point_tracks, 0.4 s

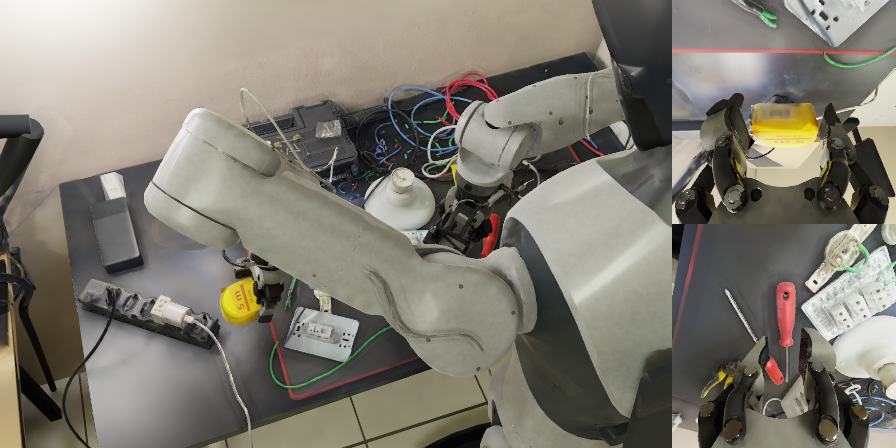R 209 34 1233, -12 69 71, -81 -48 33, 32. L -130 122 1170, -24 63 74, 35 77 -54, 74. Camera 1119, 0 -57 -82
0: (472.8, 193.6, 1.148)
1: (468.3, 250.5, 1.224)
2: (442.4, 236.0, 1.241)
10: (269.9, 254.7, 1.081)
11: (266.2, 321.4, 1.145)
12: (249.7, 274.8, 1.195)

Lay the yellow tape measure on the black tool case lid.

0: (472.8, 193.7, 1.147)
1: (468.4, 250.6, 1.224)
2: (442.3, 236.0, 1.241)
10: (269.8, 251.3, 1.077)
11: (262.3, 307.6, 1.153)
12: (253.1, 281.5, 1.181)
